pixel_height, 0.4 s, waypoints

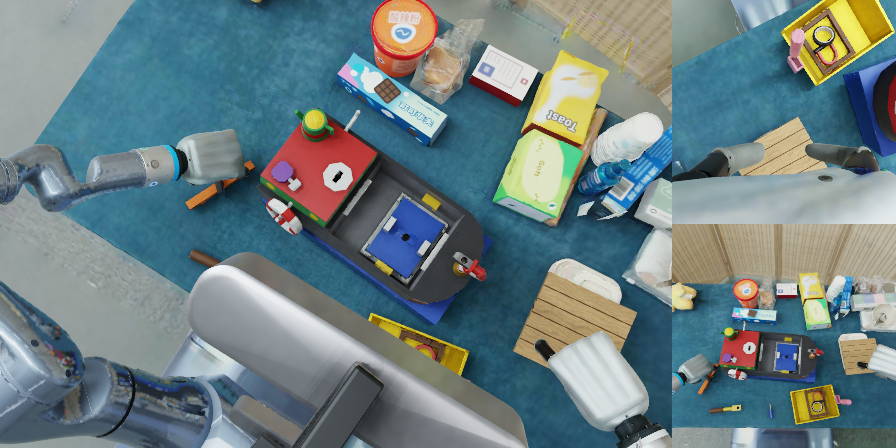R 311 844 -65, -14 99 -10, -56 0 83, 37, tips -15 100 120, -28 132 136, -31 81 85, -49 78 81, -63 79 64. L -214 1016 257, -17 95 -26, 94 24 24, 28, tips 17 98 119, 36 124 135, 29 80 71, 47 78 67, 63 84 55. Camera 1083, 0 99 17, 100 0 0

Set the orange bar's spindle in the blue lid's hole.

R560373240500500500506t500500500i500500500r500500500 L217180051500500500506t500500500i500499500
